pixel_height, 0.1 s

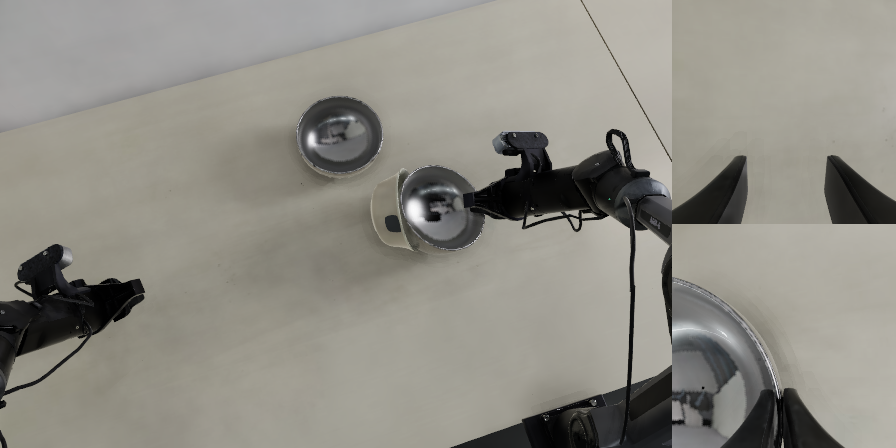R 220 839 331, -49 84 22, 87 46 20, 5. L -304 823 177, 31 87 38, 86 -43 28, 40. Camera 884, 0 94 33, 100 0 0

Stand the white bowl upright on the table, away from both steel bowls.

R479204049499499497495 L141279086499503502501
